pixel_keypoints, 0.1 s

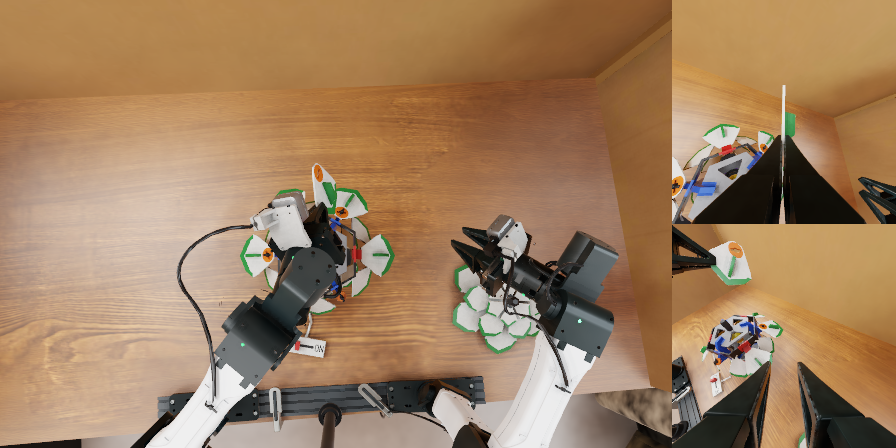R 222 26 786, -69 -49 53, 68 -68 27, 27. L -26 -22 736, 21 -75 62, 88 -13 -45, 3. Camera 1115, 1 -12 -99

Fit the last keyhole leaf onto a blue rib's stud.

R691557502618516495631491498 L501580544528486523520488523
